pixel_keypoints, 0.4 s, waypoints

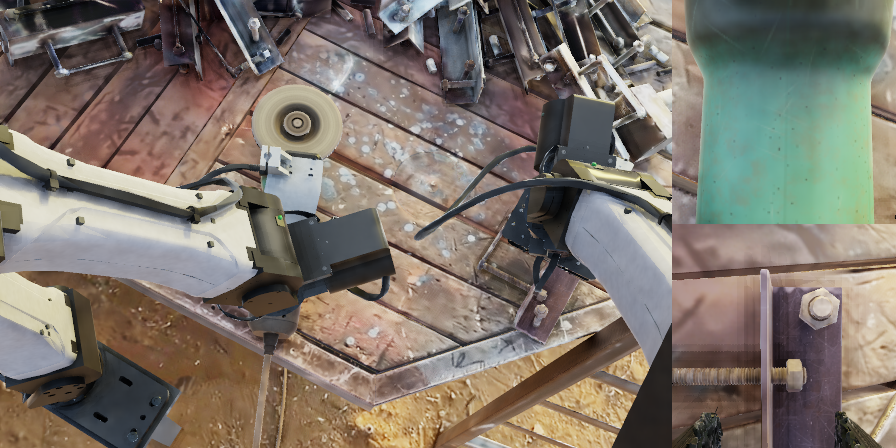R 257 21 732, 34 17 92, 81 44 -38, 47. L -59 6 716, -5 -22 97, 99 13 8, 94. Camera 701, 10 -38 -92

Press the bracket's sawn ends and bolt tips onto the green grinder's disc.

R715521520690529516740565521 L444557511500522508399504510
